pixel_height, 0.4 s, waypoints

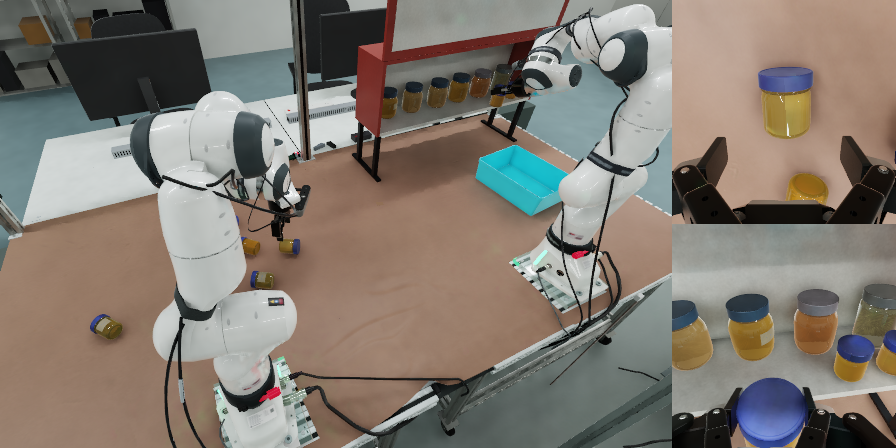R 691 609 1461, -29 48 83, 95 4 31, 56. L -176 853 862, 0 100 0, -16 0 -99, 88. Camera 950, 0 69 73, 100 -1 0

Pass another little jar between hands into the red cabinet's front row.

R489085321503506497459 L284232095500500500499
